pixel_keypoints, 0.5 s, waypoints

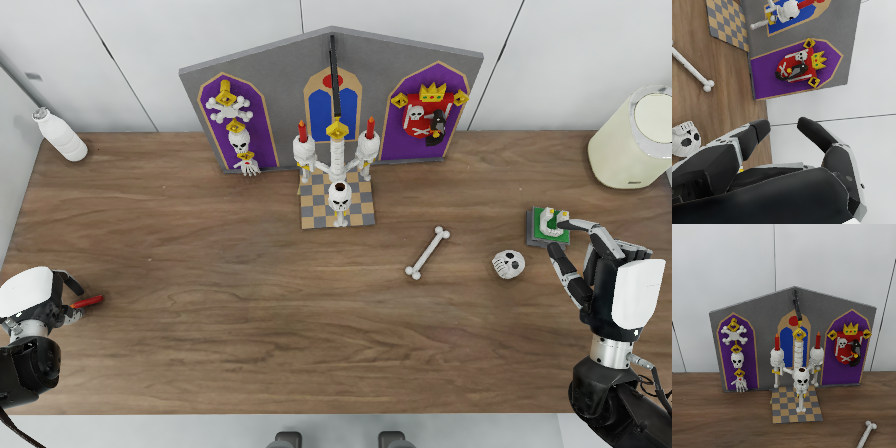R 321 17 649, -42 -61 67, 10 -77 -63, 26, tips -9 132 178, -6 178 172, -12 129 110, -34 125 105, -51 127 109. L -485 146 851, 24 32 91, -27 -88 38, 25, tips 52 133 169, 48 180 163, 41 131 105, 62 128 97, 78 128 96. Camera 849, 0 -41 -91

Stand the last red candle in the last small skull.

R792607500714537503729497497t500502500i500499500m500500500 L195599507249603505250632507t500501500i500499500
